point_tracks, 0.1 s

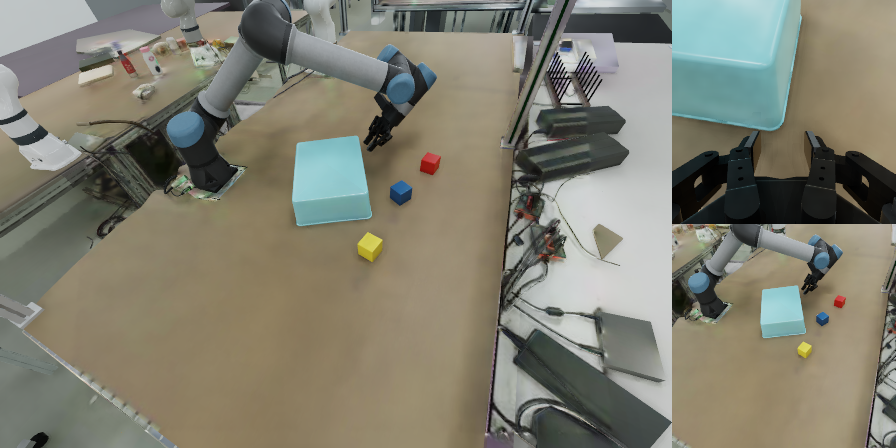R 126 -301 1054, -57 62 53, -20 -74 65, 40. Camera 667, -11 -65 -76
0: (391.3, 117.1, 0.990)
1: (371.8, 148.1, 1.035)
2: (367.4, 139.3, 1.074)

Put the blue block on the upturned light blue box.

0: (394.7, 118.3, 0.919)
1: (381.5, 155.6, 0.970)
2: (373.2, 144.0, 1.015)
